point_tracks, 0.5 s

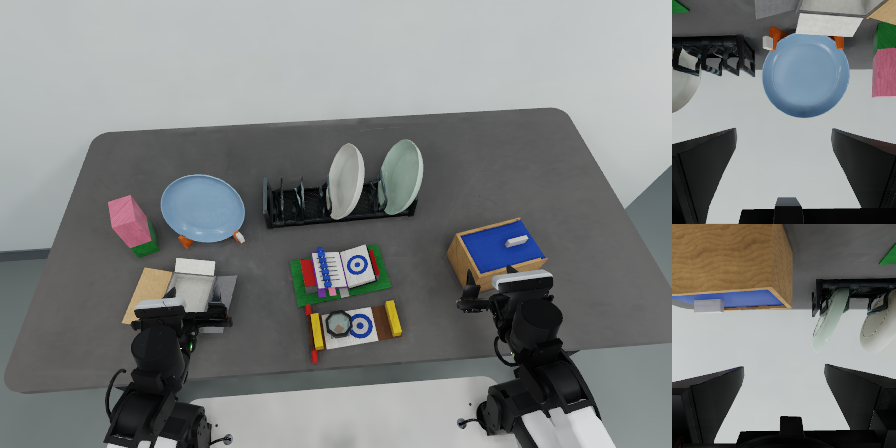R 301 97 763, -3 -60 80, -100 4 -1, 75. L -269 130 746, -3 -59 80, -100 3 -1, 79. Camera 878, -1 -55 -83
0: (514.1, 322.4, 0.667)
1: (513.7, 272.5, 0.764)
2: (465.5, 274.4, 0.763)
10: (176.1, 344.9, 0.649)
11: (169.1, 292.9, 0.745)
12: (221.1, 291.2, 0.747)

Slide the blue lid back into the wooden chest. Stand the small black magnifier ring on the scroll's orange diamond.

done
